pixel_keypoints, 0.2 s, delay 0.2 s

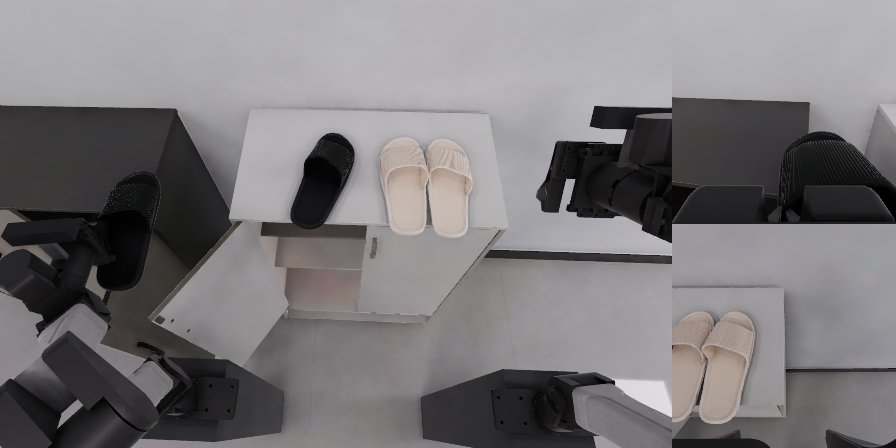R 361 -43 609, 4 -34 94, 100 3 -3, 73. L -449 5 743, -11 -79 60, 99 -9 6, 2. Camera 736, -1 -46 -89

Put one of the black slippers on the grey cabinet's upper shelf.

R775498500697458500759461500 L223615503253530504244531505
